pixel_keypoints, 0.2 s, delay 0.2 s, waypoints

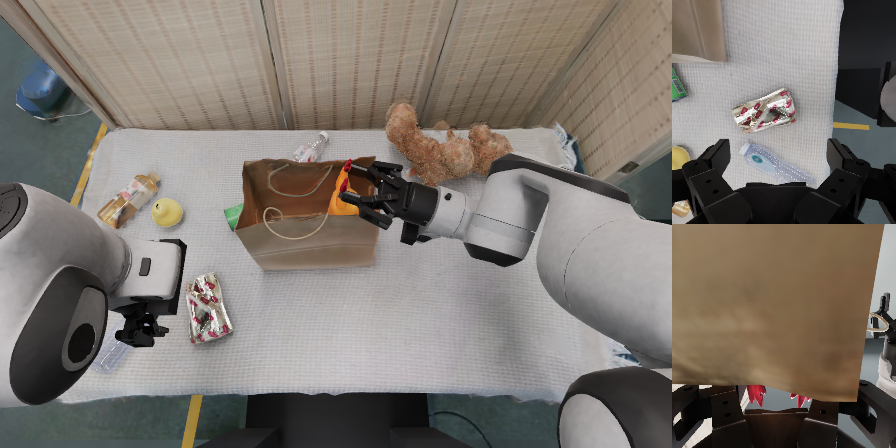R 28 -76 667, -95 -30 -4, -24 84 -49, 51. L -271 123 577, 1 39 92, 2 92 -39, 85. Camera 892, 0 -39 -92

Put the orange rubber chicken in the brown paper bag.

R578465495519422483514451501
